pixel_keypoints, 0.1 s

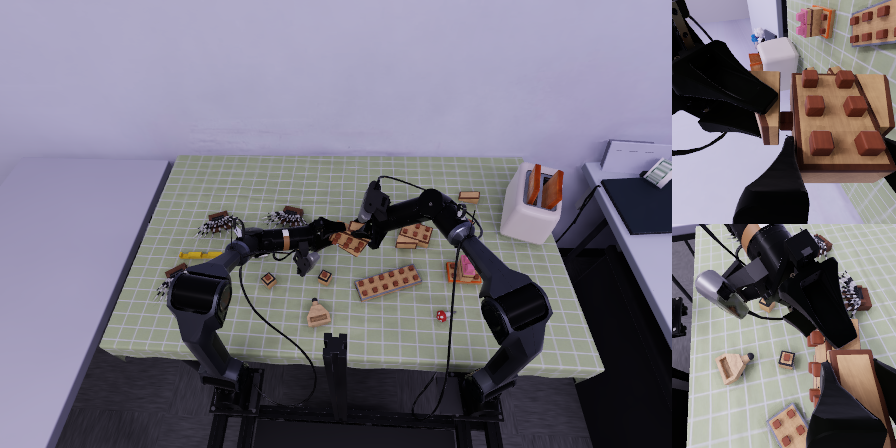R 55 8 933, -70 22 68, 26 -81 53, 31. L 3 26 979, 93 -9 35, -27 48 84, 63. Camera 1016, -2 -57 -82

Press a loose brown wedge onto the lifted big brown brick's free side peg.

R560488503521510512523501495 L457521498499519482504508516
